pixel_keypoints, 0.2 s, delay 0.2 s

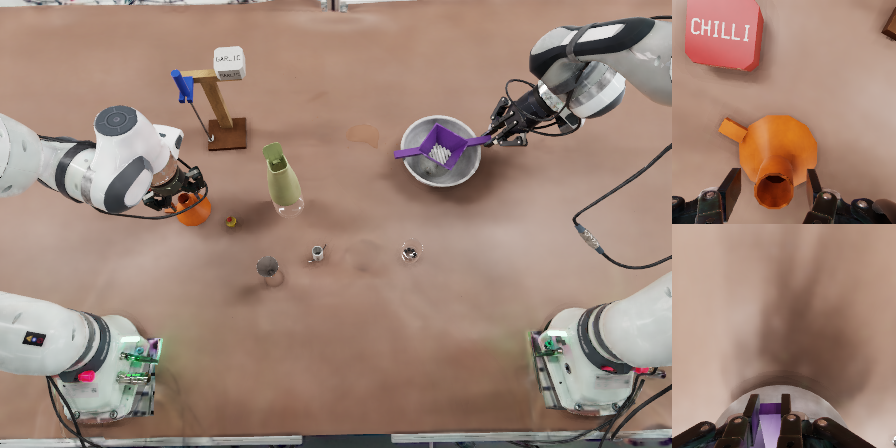R 376 -209 1099, -50 37 78, 19 93 -32, 19. L -362 -55 1073, 1 33 94, 85 -49 17, 55. Camera 1055, -1 -33 -94

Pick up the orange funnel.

R693335500651370497652380503 L334434504364456503339476504
